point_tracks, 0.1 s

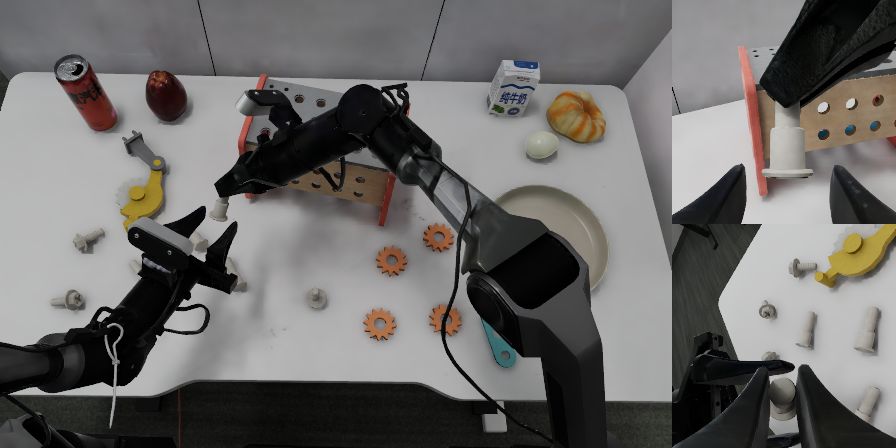R -143 -52 729, -84 33 44, 38 -23 90, 12. L -166 -1 746, 42 -68 60, 90 42 -15, 42. Camera 851, 3 -41 -91
0: (301.6, 149.5, 0.676)
1: (222.2, 186.7, 0.714)
2: (235.4, 182.8, 0.743)
10: (161.7, 289.7, 0.674)
11: (234.7, 233.0, 0.742)
12: (195.4, 214.1, 0.751)

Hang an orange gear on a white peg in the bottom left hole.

0: (301.6, 149.5, 0.676)
1: (224.7, 185.9, 0.720)
2: (233.0, 183.5, 0.738)
10: (162.1, 288.1, 0.674)
11: (235.1, 230.9, 0.740)
12: (196.1, 212.1, 0.749)
